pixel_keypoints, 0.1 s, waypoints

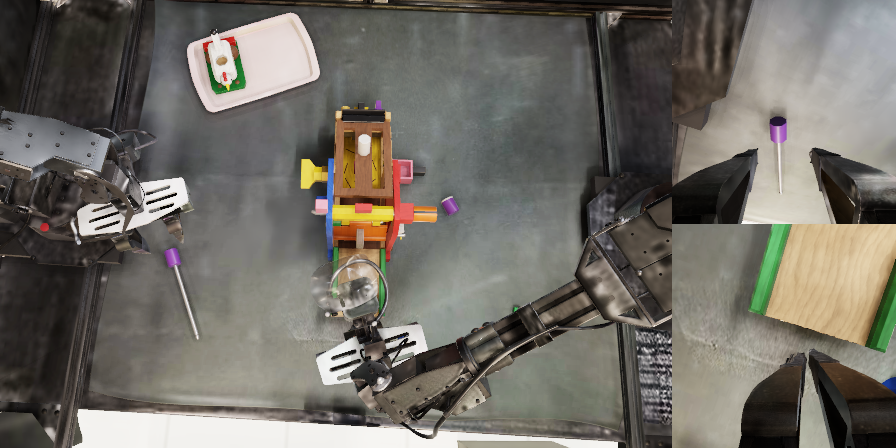R 37 164 814, -13 -16 98, 96 -27 8, 0. L -267 27 812, 9 43 90, 94 -33 6, 45. Camera 863, 0 -25 -97

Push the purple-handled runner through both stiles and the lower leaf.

R540708500517662500530657500 L291474511346516510302538509
